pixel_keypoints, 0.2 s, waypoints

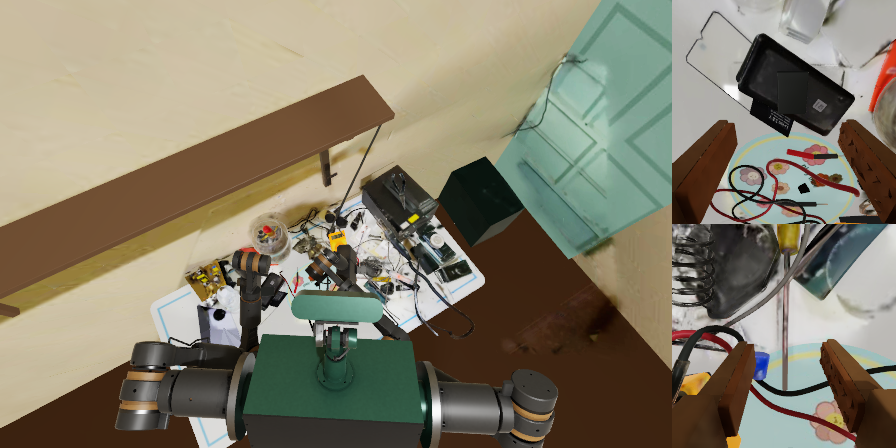R 70 187 1347, 31 34 89, -4 94 -34, 31. L -268 214 1257, 0 41 91, -4 -91 41, 47. Camera 1367, -1 -42 -91

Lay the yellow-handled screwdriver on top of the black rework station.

R510565502519568501519583503 L415578500423576502422609498
